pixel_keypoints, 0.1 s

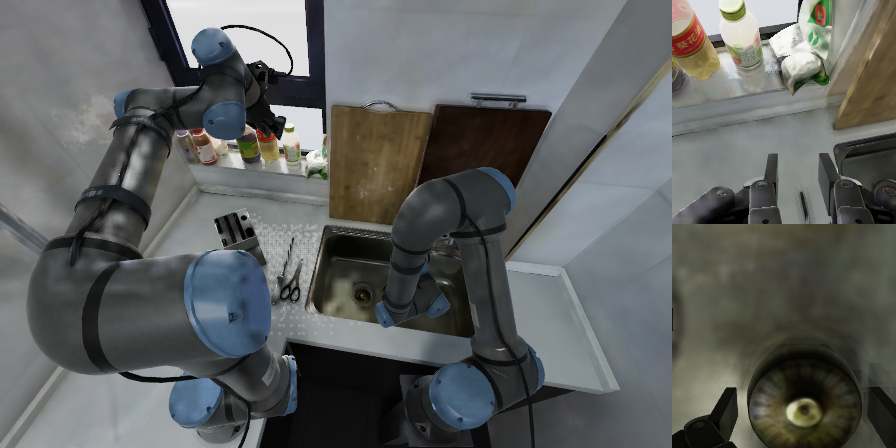R 258 331 1127, -1 65 76, 100 -1 2, 86. L -184 -264 813, 16 22 96, 94 25 -21, 29. Camera 1079, 1 -66 -76

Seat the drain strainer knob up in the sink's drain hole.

R569601500555621500571621500 L420329500
